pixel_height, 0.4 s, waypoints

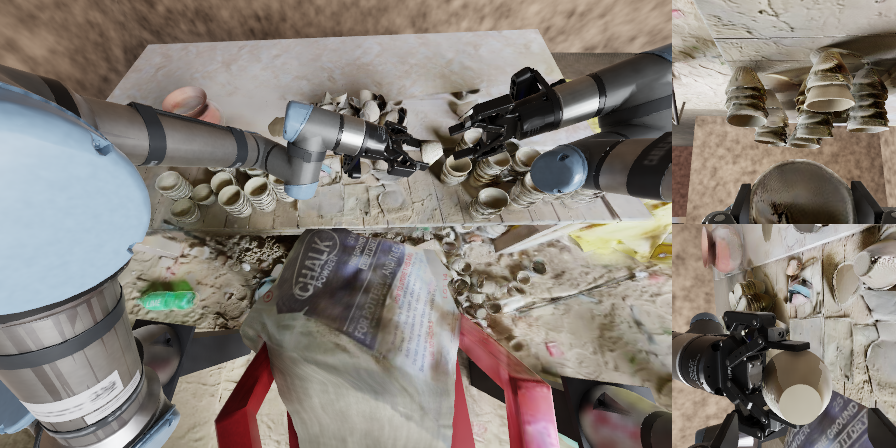R 237 383 359, -88 48 -1, 48 88 1, 87. L 184 416 362, 93 38 1, -2 1 100, 69. Camera 584, -5 91 41, 100 6 0

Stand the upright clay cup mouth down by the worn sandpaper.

R450146199499499501501 L422155169500500500460
